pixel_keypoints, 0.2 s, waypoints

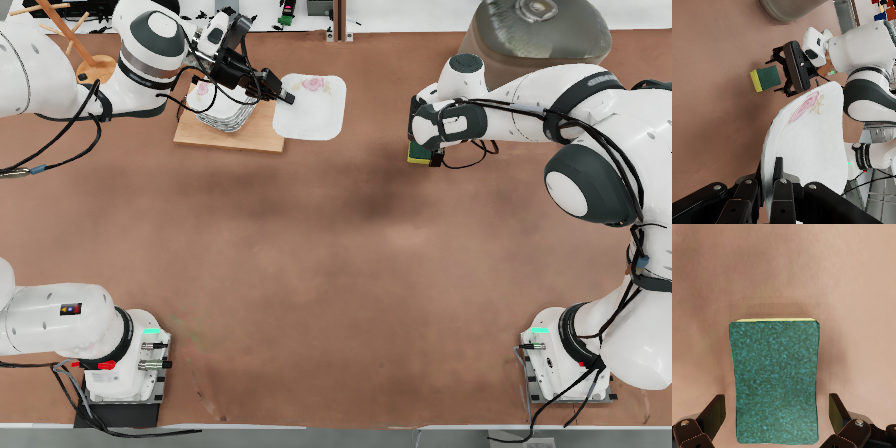R 283 -207 1162, 3 37 93, 15 -92 36, 88. L -109 -281 900, 83 32 46, 47 4 -88, 10. Camera 1032, -1 -36 -93

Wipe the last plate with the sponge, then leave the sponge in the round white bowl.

R606359500595409507597380493 L402275500454313505451316495
